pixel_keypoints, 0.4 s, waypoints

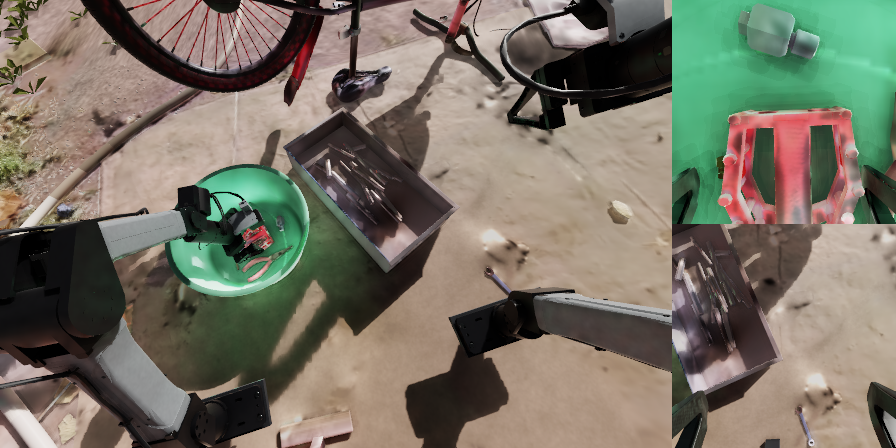R 292 -164 332, -8 -9 99, 95 -30 5, 98. L -245 38 718, 43 13 89, 53 77 -36, 98. Camera 687, -7 -38 -92

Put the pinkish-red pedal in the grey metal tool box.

L382514501425544500409498502
